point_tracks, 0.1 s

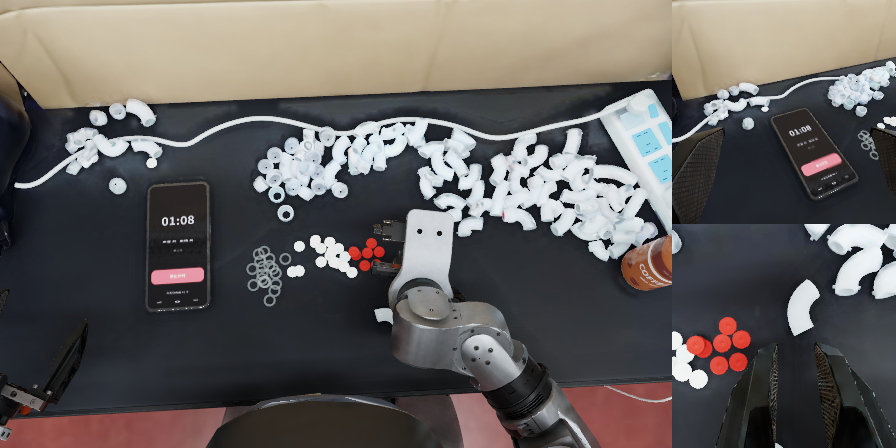R 91 41 735, 5 -35 94, 99 10 -2, 19. L -280 85 580, 35 -81 46, 94 33 -12, 82. Camera 766, -1 -24 -97
0: (419.9, 305.0, 0.623)
1: (396.0, 256.2, 0.735)
2: (428.6, 259.5, 0.735)
10: (-40.3, 438.1, 0.524)
11: (87.8, 333.1, 0.574)
12: (-6.9, 295.7, 0.587)

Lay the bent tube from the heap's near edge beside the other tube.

0: (418.5, 298.7, 0.624)
1: (397.9, 251.1, 0.737)
2: (431.2, 255.9, 0.736)
10: (-40.3, 438.1, 0.524)
11: (87.8, 333.2, 0.574)
12: (-6.8, 295.7, 0.586)
